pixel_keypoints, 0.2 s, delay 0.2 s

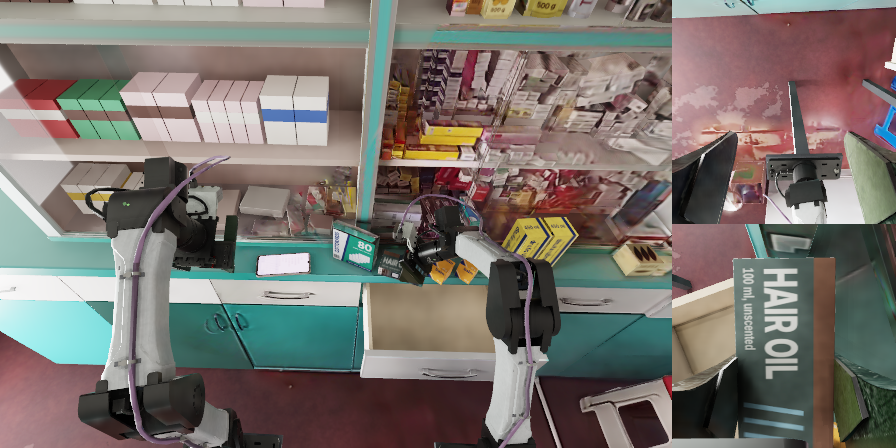R 200 130 975, -67 28 68, 35 -69 63, 64. L -254 83 672, 4 27 96, 100 4 -5, 87. Camera 1067, 0 -67 -75

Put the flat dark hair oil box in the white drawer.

R604557487565584492570554486 L345545500
